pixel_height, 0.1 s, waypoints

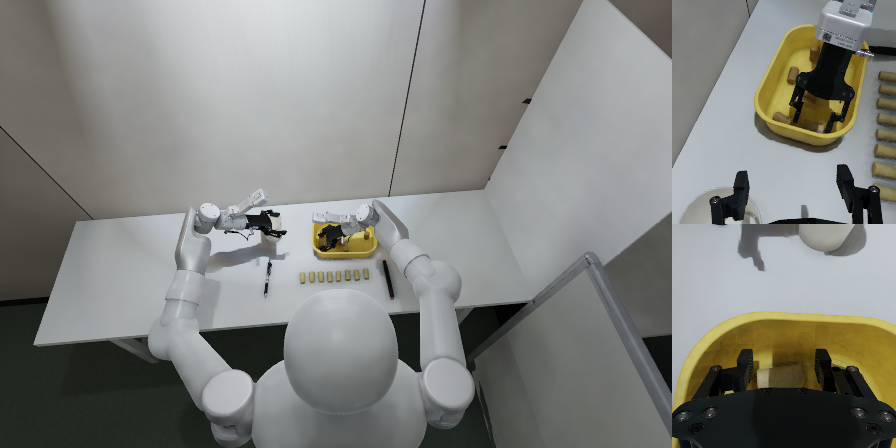R -60 1197 704, -67 74 7, -1 -10 99, 47. L -203 1060 694, 75 58 31, 38 0 -92, 71. Camera 1248, -1 84 55, 100 1 0

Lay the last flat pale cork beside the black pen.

R323244027500500499501 L279224187
